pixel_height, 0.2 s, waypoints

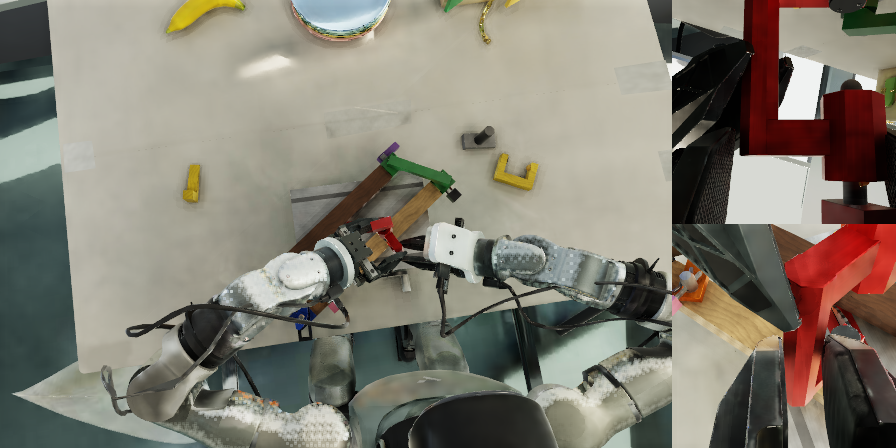R 98 647 62, -83 54 13, 18 4 98, 13. L 70 621 78, 75 54 38, -54 18 82, 49. Camera 833, 0 99 16, 100 0 0

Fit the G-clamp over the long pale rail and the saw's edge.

R404252187500500500487 L387239213500500500459
